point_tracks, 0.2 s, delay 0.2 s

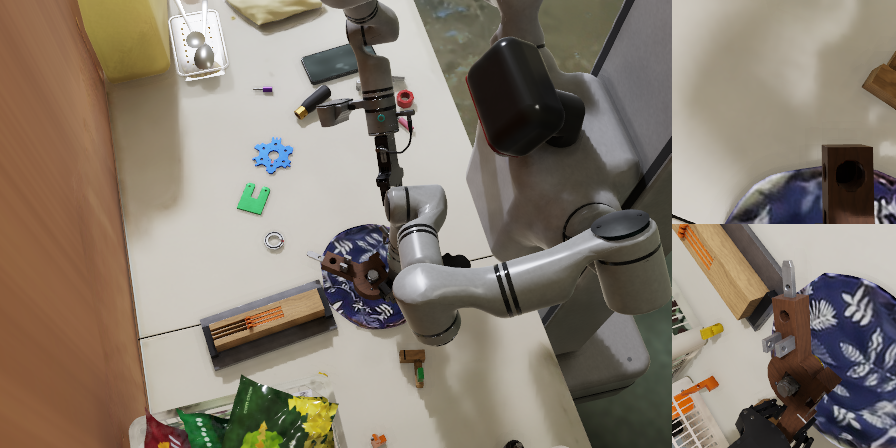R 108 -35 1423, 16 96 24, 37 -28 88, 38. L 119 126 1436, 2 48 87, -81 51 -27, 29. Camera 1385, 0 -45 -89
0: (385.1, 141.4, 1.394)
1: (389.5, 209.2, 1.398)
2: (399.0, 201.1, 1.449)
10: (403.3, 263.3, 1.331)
11: (389.0, 298.5, 1.430)
12: (409.7, 284.4, 1.443)

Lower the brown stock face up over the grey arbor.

0: (385.2, 141.4, 1.394)
1: (389.5, 209.1, 1.398)
2: (398.9, 201.2, 1.448)
10: (403.0, 263.6, 1.335)
11: (395.0, 294.5, 1.438)
12: (403.5, 288.8, 1.443)
